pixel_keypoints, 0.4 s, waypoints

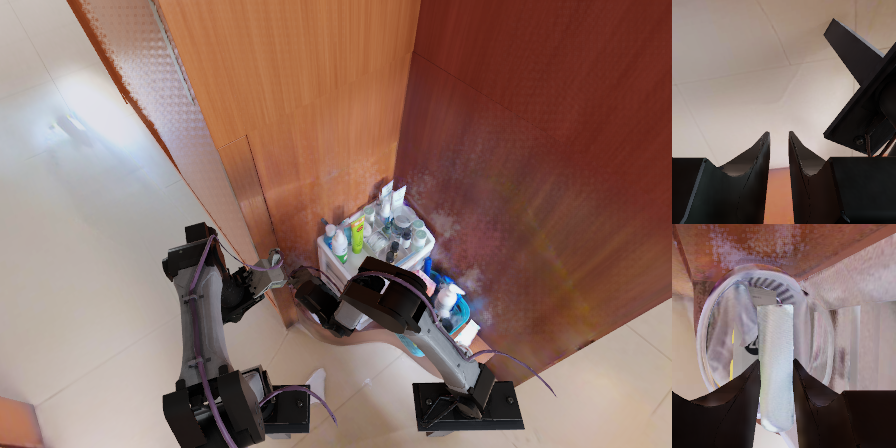R -36 214 1109, -25 -21 94, 72 -70 4, 23. L -213 195 816, 25 46 85, 47 71 -52, 13. Camera 1160, -2 -57 -82

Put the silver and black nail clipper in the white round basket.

R496631503484606503489599501 L372610500404642503400627498
